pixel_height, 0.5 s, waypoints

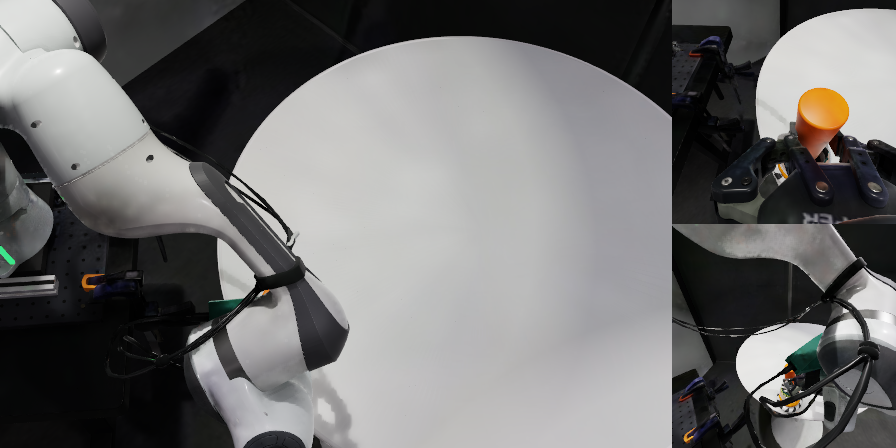R -86 1072 491, -6 64 77, 100 0 8, 39. Camera 1210, 0 86 51, 100 0 0

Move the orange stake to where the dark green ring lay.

R279314139500500500548
